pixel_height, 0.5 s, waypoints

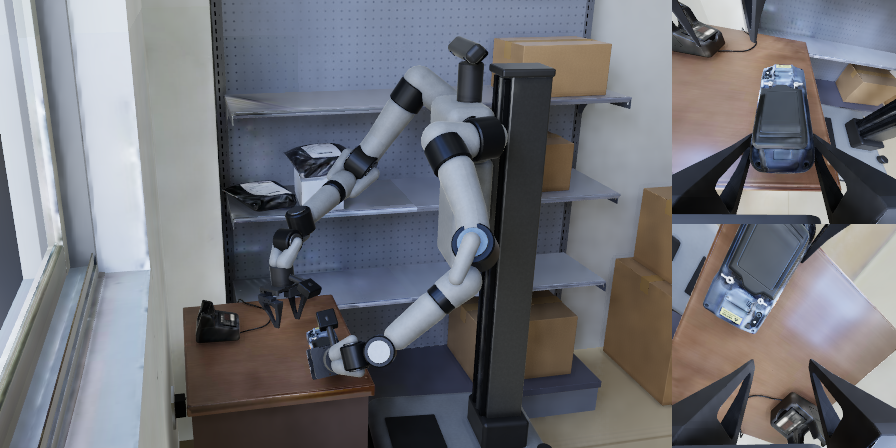R -118 831 1613, 8 99 -13, -67 -4 -74, 66. L -12 881 1509, -13 50 86, 96 -14 23, 67. Camera 935, 0 34 94, 100 0 0

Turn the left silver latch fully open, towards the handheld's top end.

R307326079493493484501 L327362024492508512459
